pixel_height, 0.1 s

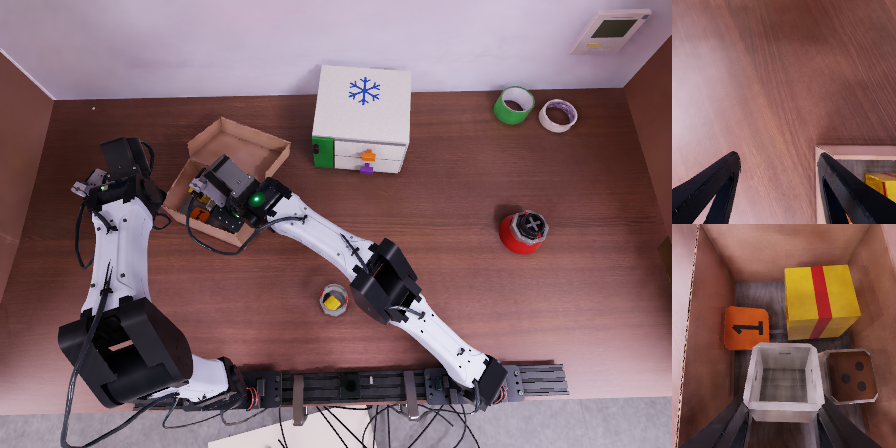R -253 800 349, -56 78 27, 45 1 89, 40. L -415 731 304, -52 83 20, 38 1 93, 50. Camera 894, 0 93 36, 100 0 0

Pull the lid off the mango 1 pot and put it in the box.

R222210086501500498481 L134214163500500500499
